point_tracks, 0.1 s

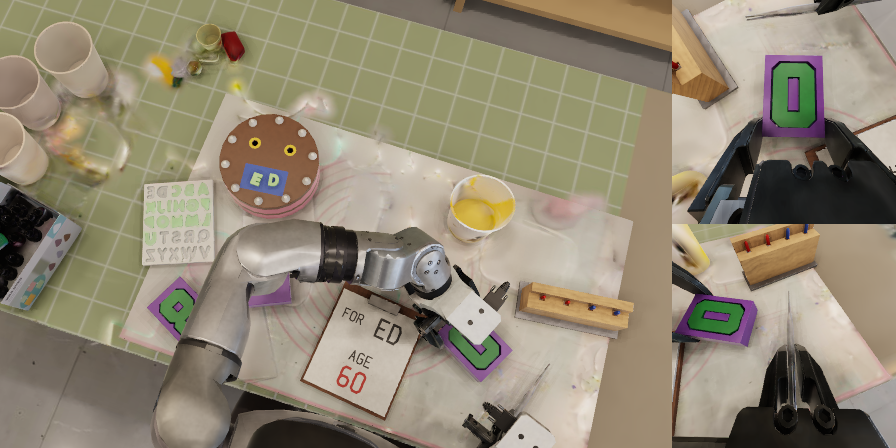R 227 248 855, 45 -40 80, 79 60 -15, 8. L 162 137 897, 39 61 70, -74 65 -16, 60. Camera 924, 0 -25 -97
0: (488.6, 485.5, 0.760)
1: (505.3, 411.8, 0.857)
2: (523.5, 425.9, 0.853)
10: (431.0, 276.8, 0.814)
11: (435.6, 346.7, 0.891)
12: (478.2, 306.1, 0.904)

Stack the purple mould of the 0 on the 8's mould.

0: (488.4, 485.5, 0.760)
1: (507.7, 413.9, 0.857)
2: (520.7, 424.0, 0.854)
10: (429.3, 271.8, 0.776)
11: (447.9, 328.3, 0.861)
12: (473.0, 310.5, 0.860)
